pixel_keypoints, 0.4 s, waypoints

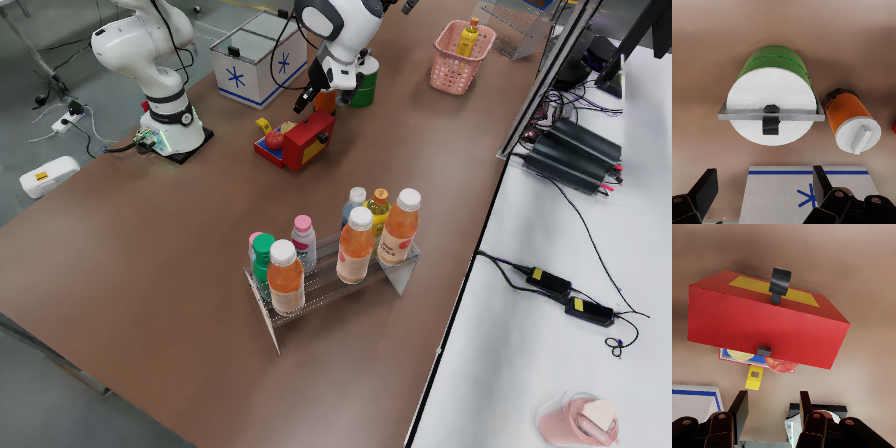R -96 -338 1038, -49 32 81, -41 74 -54, 46. L 114 -656 1226, -37 39 84, -43 73 -53, 80. Camera 877, 5 -59 -81

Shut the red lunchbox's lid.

R518329507498334501482354499 L552159500529216502539198498
